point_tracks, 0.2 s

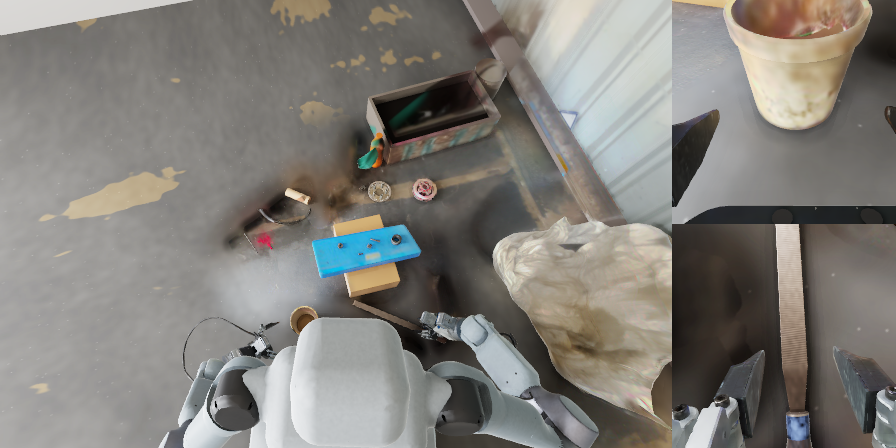R 312 385 1444, -44 17 88, 39 -85 35, 47. L -188 417 1436, 76 -29 58, 54 77 -33, 101. Camera 1561, -1 -39 -92
0: (439.0, 327.0, 1.337)
1: (415.0, 332.9, 1.432)
2: (420.4, 316.5, 1.455)
10: (258.7, 348.9, 1.366)
11: (294.6, 347.7, 1.416)
12: (278.6, 320.0, 1.455)

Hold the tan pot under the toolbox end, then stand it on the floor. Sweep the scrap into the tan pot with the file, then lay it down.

0: (434.2, 326.8, 1.357)
1: (410.9, 332.5, 1.452)
2: (416.3, 316.6, 1.475)
10: (266.3, 344.8, 1.384)
11: (301.5, 343.6, 1.434)
12: (285.4, 316.4, 1.473)
